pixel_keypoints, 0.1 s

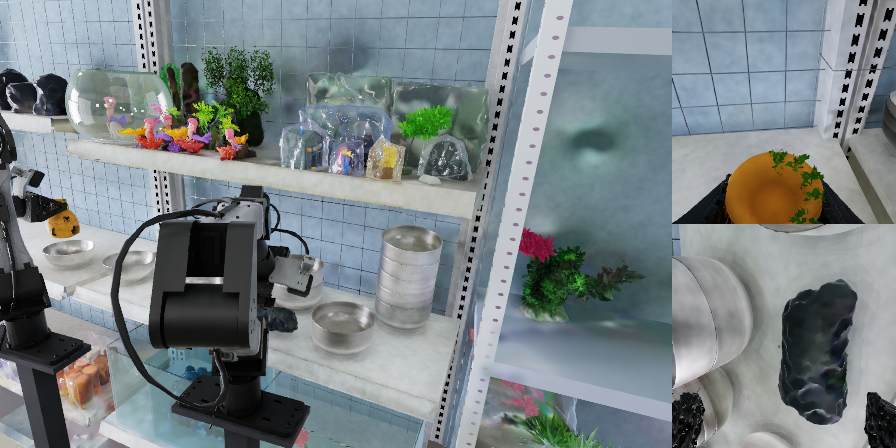R -128 135 828, 13 60 79, -20 80 -57, 80. L -751 -50 1107, 50 -7 87, 86 21 -47, 35. Camera 507, 5 -95 -31

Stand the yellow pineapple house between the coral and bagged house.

R421552500444565502430635498 L174483472232481477228479463
